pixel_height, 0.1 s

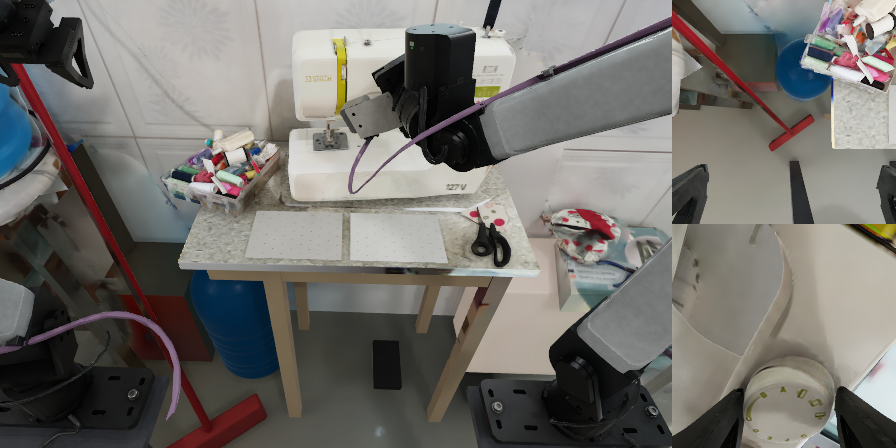R 100 255 591, -7 15 99, -51 -86 9, 48. L -358 207 479, 1 90 45, 100 0 -3, 90. Camera 504, 1 69 73, 100 -1 0

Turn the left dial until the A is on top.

R399080250501499500493
